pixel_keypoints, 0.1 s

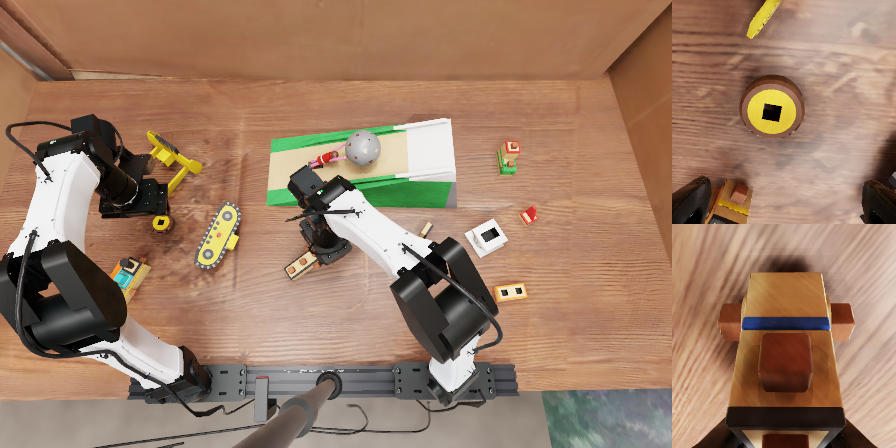R -36 58 822, -17 43 89, 54 79 -28, 31. L -395 -26 798, 1 32 95, 100 -7 2, 71. Camera 850, 0 -33 -95

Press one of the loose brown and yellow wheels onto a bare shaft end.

R492506500482535495486545505 L284445524334476521292482520
